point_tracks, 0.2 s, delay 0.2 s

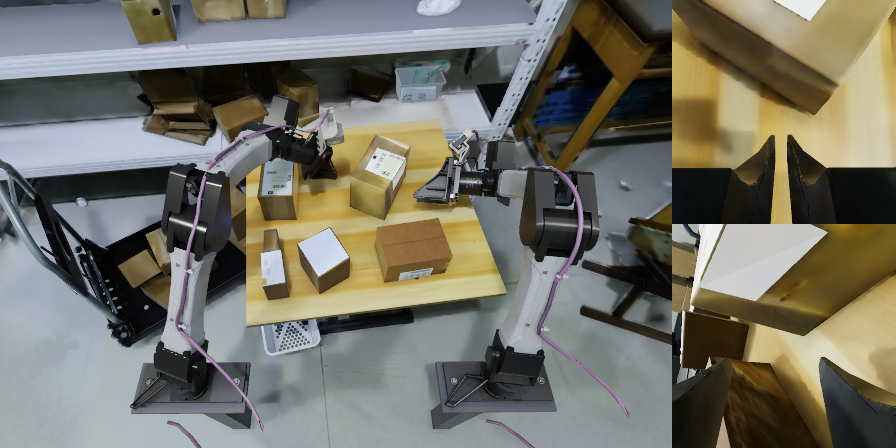R 209 -73 968, -94 -10 33, 32 9 94, 61. L -5 -128 981, 85 19 49, 13 83 -54, 8. Camera 849, 0 -55 -84
0: (471.6, 198.4, 0.928)
1: (418.5, 191.7, 0.930)
2: (422.5, 197.1, 1.006)
10: (290.4, 160.4, 0.922)
11: (334.6, 177.4, 0.974)
12: (333.2, 168.9, 0.989)

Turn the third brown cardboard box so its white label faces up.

0: (506.1, 199.6, 0.873)
1: (449.6, 193.8, 0.907)
2: (452.7, 198.1, 0.946)
10: (301.5, 189.2, 0.802)
11: (340.2, 204.5, 0.889)
12: (335.6, 186.4, 0.901)
